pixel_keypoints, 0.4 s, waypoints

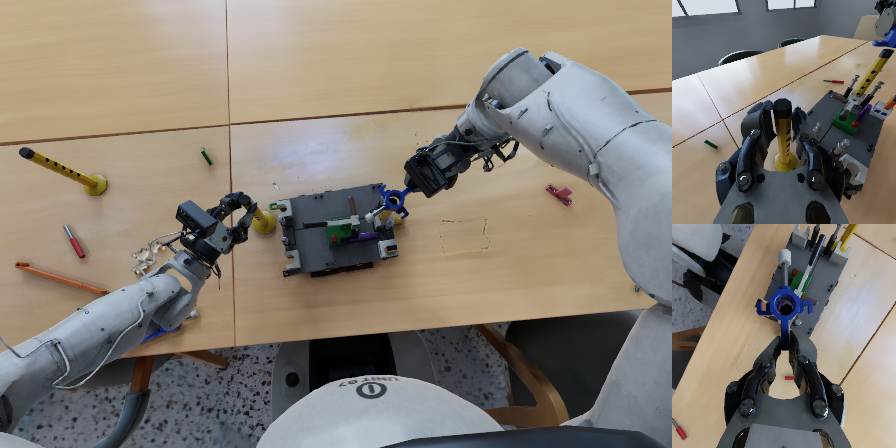R 153 -74 684, -50 51 70, -57 -80 17, 10. L -186 -45 727, 59 -77 24, 81 58 -10, 23. Camera 909, 0 -21 -98

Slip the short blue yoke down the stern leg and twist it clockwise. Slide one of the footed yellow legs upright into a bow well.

R623382496580449498574437496 L380534503422469503415461500
